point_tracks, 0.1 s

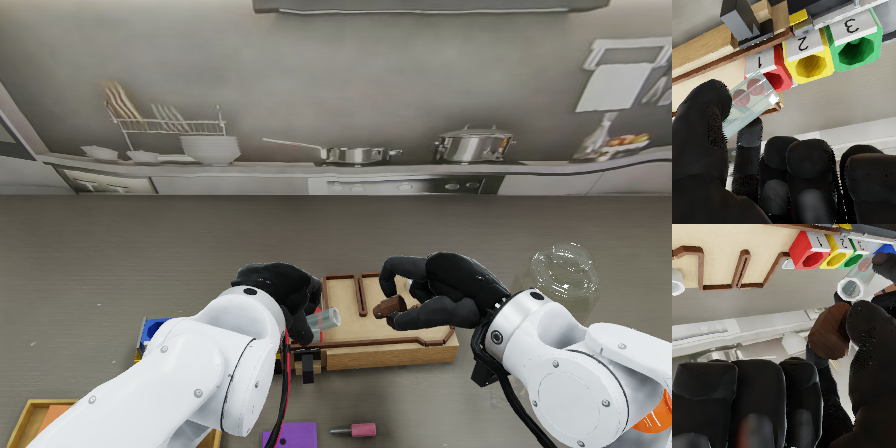R 68 96 594, -83 42 37, 4 70 -71, 20, tips -18 -132 176, -19 -171 174, -13 -137 112, 2 -131 102, 13 -132 90. L -36 129 644, 48 60 64, -11 -68 72, 21, tips 3 133 182, 0 170 180, 2 139 117, 13 138 107, 27 128 86. Camera 682, 1 -73 -68
0: (486.5, 264.9, 0.550)
1: (390.7, 290.9, 0.608)
2: (394.8, 318.1, 0.580)
3: (-0.018, -0.132, 0.176)
4: (-0.019, -0.171, 0.174)
5: (-0.013, -0.137, 0.112)
6: (0.002, -0.131, 0.102)
7: (0.013, -0.132, 0.090)
10: (254.7, 274.0, 0.567)
11: (307.4, 310.3, 0.659)
12: (309.7, 336.8, 0.629)
13: (0.003, 0.133, 0.182)
14: (0.000, 0.170, 0.180)
15: (0.002, 0.139, 0.117)
16: (0.013, 0.138, 0.107)
17: (0.027, 0.128, 0.086)

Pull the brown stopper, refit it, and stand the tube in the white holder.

0: (496.7, 258.0, 0.543)
1: (400.0, 291.3, 0.595)
2: (402.2, 305.0, 0.581)
10: (246.8, 264.0, 0.579)
11: (292.0, 309.3, 0.668)
12: (293.0, 321.6, 0.653)
13: (0.002, 0.133, 0.182)
14: (0.000, 0.171, 0.180)
